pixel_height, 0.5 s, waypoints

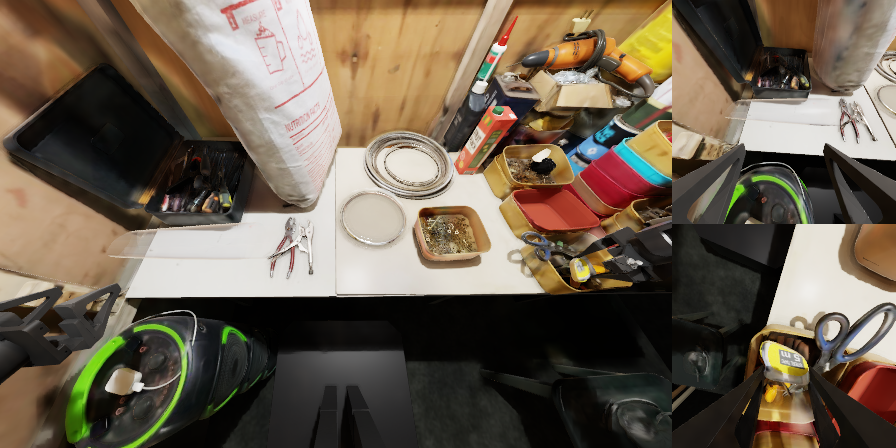R 606 459 154, -13 99 1, -34 -6 94, 47. L -396 326 62, -6 55 83, 100 0 7, 88. Base. Camera 576, 0 87 50, 100 0 0

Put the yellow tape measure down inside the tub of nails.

R596263125503501498489 L082294249500500500501 B500500500
